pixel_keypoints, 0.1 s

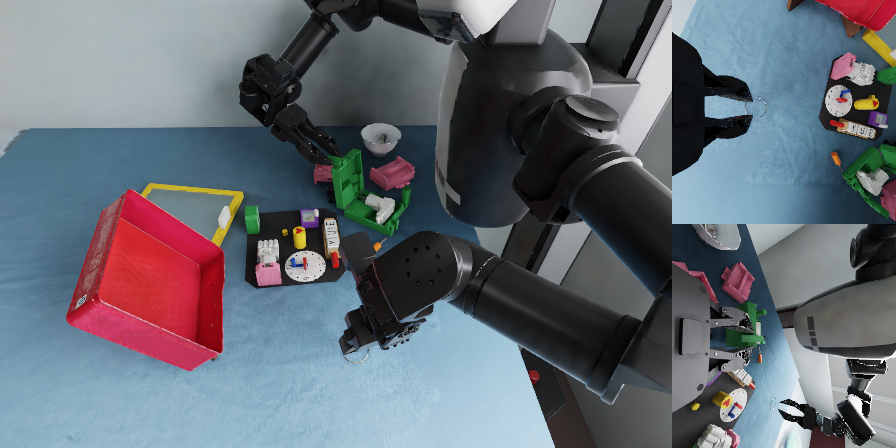R -9 -157 1003, 76 64 -9, -55 57 -61, 27. L 43 220 762, -12 47 87, 93 -24 26, 24. Camera 724, 0 -73 -68

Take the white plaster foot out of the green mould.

R458350495501392504488408499 L537654500
